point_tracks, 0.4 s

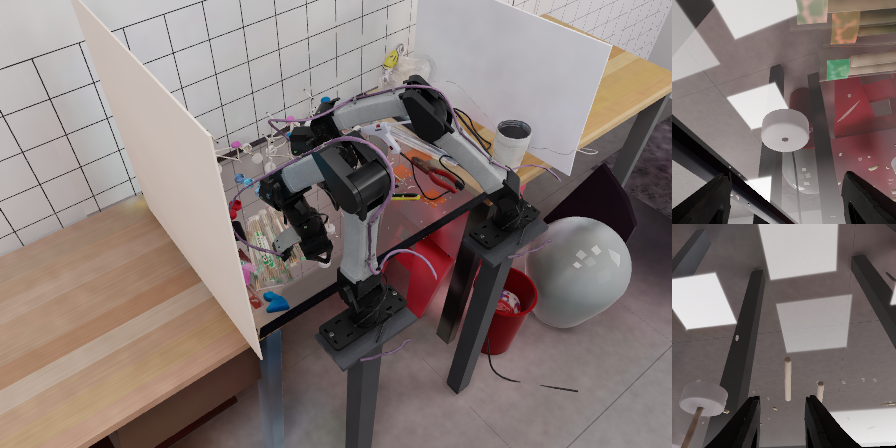R 13 -52 1475, 14 85 51, 88 -35 34, 22. L -33 62 1349, 33 58 75, -29 -69 66, 56. Camera 1072, 0 -69 -73
0: (334.5, 162.4, 1.414)
1: (333.9, 206.7, 1.468)
2: (348.0, 201.4, 1.482)
10: (303.5, 220.5, 1.260)
11: (317.7, 238.8, 1.375)
12: (326.5, 261.6, 1.324)

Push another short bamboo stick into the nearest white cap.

0: (334.7, 164.1, 1.417)
1: (334.2, 208.4, 1.471)
2: (348.7, 202.8, 1.485)
10: (303.6, 220.6, 1.260)
11: (317.8, 238.9, 1.375)
12: (326.7, 261.7, 1.324)
